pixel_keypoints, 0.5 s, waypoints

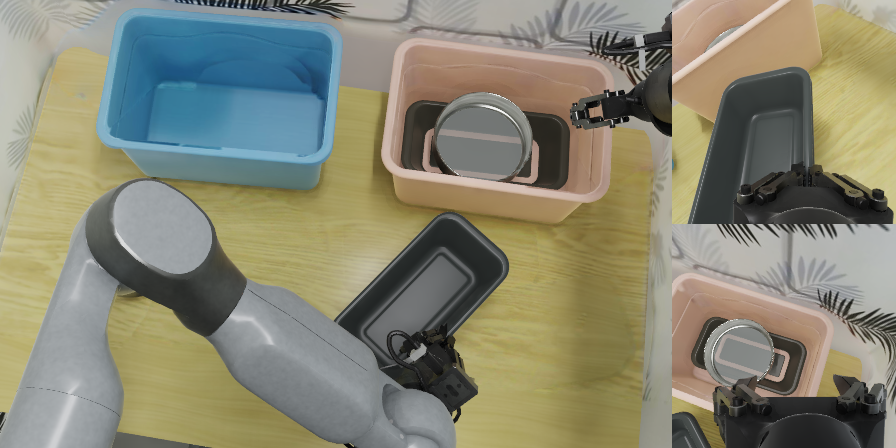R 341 -142 1034, -7 -4 100, 98 -19 6, 88. L 151 143 1128, 27 -32 91, 69 72 6, 5. Camera 1226, 0 -30 -96

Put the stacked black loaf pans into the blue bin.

R810317500725344500810319500 L483634390531608397524586399
